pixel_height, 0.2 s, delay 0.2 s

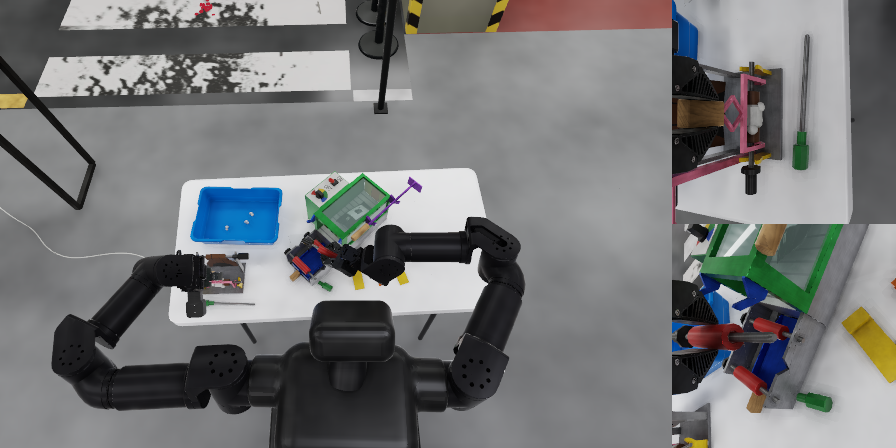R -37 1175 524, -44 74 50, -48 28 -83, 24. L -418 1222 462, -1 92 38, -100 -1 -2, 26. Camera 1377, -1 88 47, 100 1 0

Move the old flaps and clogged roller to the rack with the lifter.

R308241180487520510487 L212276155500500500486
